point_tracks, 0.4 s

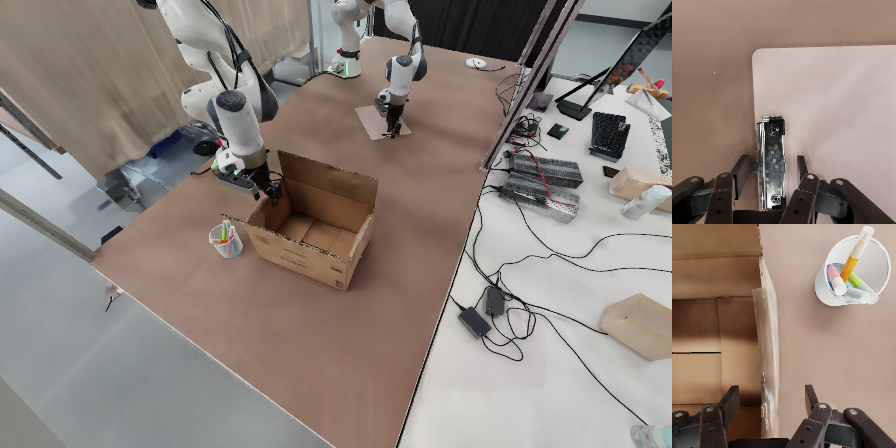R -234 -78 896, 2 60 80, -91 -32 26, 67. L 285 -468 1378, 2 59 81, -24 -78 57, 50. Camera 854, -2 -59 -81
0: (257.1, 174.1, 0.799)
1: (277.2, 204.8, 0.884)
2: (255.3, 197.0, 0.907)
10: (395.0, 111.8, 1.281)
11: (388.9, 129.4, 1.398)
12: (393.6, 137.4, 1.358)

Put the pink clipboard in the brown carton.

0: (257.5, 175.5, 0.800)
1: (277.7, 205.9, 0.886)
2: (255.9, 198.1, 0.908)
10: (395.5, 111.8, 1.281)
11: (389.4, 129.5, 1.398)
12: (394.4, 137.4, 1.357)
